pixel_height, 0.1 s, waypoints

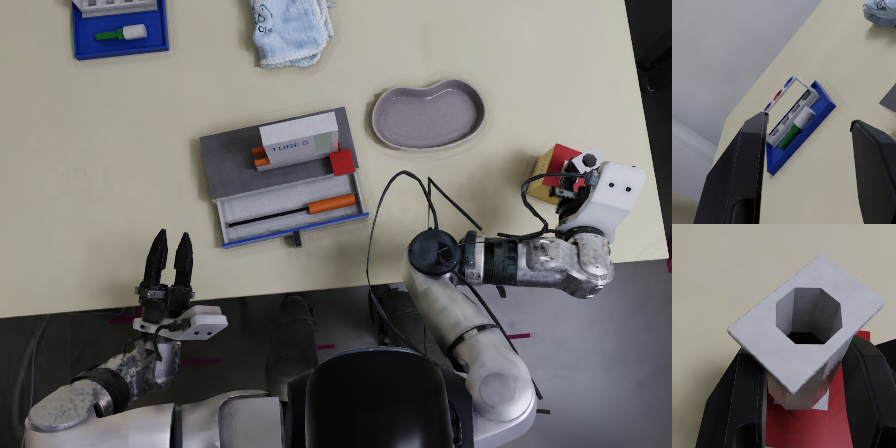R 337 797 199, 22 44 87, 97 1 -25, 26. L -215 785 99, 12 -8 99, 58 82 0, 33. Camera 921, 0 99 15, 100 0 0

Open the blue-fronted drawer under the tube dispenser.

R585169134502501499474 L175240136500500500501
